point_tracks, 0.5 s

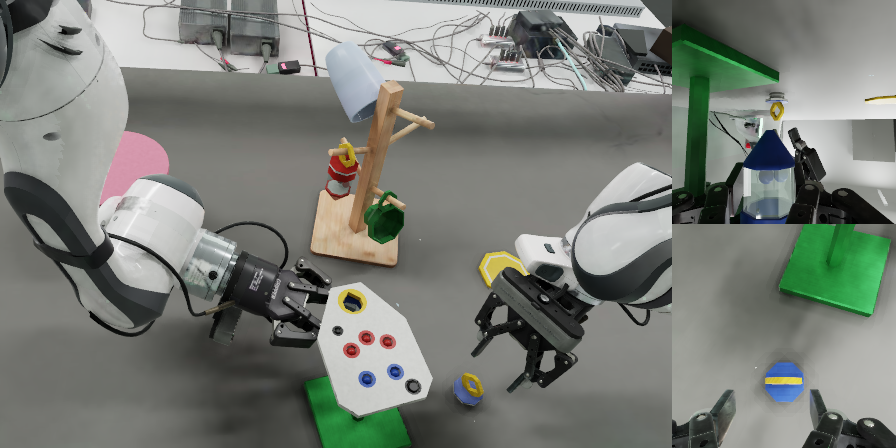R 233 210 802, -44 76 48, -62 -64 46, 62. L 11 137 777, 90 40 15, 20 -71 68, 40. Camera 787, 14 -64 -75
0: (546.6, 311.7, 0.745)
1: (516.8, 389.6, 0.783)
2: (475.0, 347.0, 0.821)
10: (265.5, 288.6, 0.758)
11: (347.7, 303.5, 0.797)
12: (339.8, 338.9, 0.756)

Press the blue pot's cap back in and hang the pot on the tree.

0: (538.5, 314.6, 0.753)
1: (507.4, 391.1, 0.792)
2: (467.1, 348.1, 0.828)
10: (265.5, 288.6, 0.758)
11: (345.2, 314.7, 0.784)
12: (342.5, 326.9, 0.770)
